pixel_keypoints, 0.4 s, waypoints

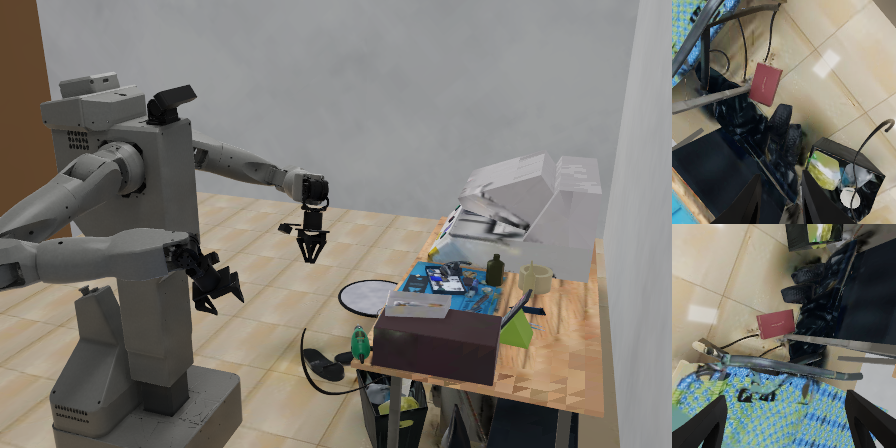R -275 205 1623, 38 68 63, 91 -40 -11, 74. L -78 106 1916, -8 100 2, -49 -6 87, 25. Base. Head 0 57. Camera 882, 0 -94 -34

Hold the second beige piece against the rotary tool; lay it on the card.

R369576500376631500410608500 L477493500472551498477554502 B520502500
